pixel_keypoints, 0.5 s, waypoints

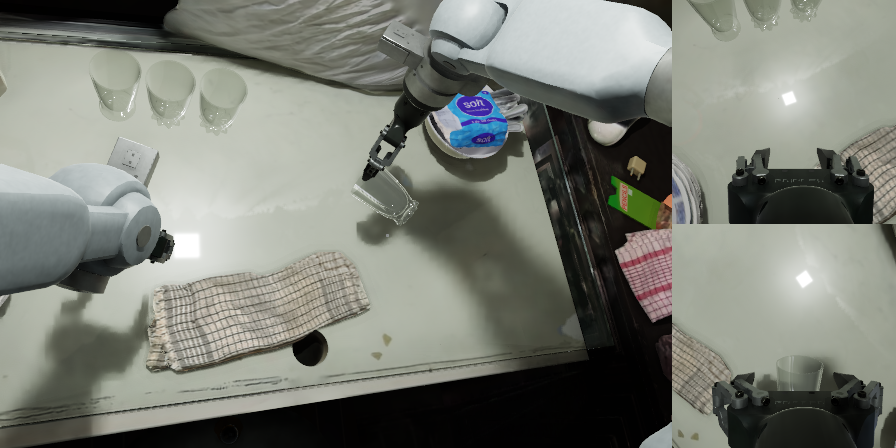R 64 -107 914, -33 43 84, 41 -73 54, 94. L -270 22 753, -22 8 97, 92 33 18, 59. Camera 868, 32 -33 -89

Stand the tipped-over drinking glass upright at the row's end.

R588364531547466527574397528 L304608489337613490282597486
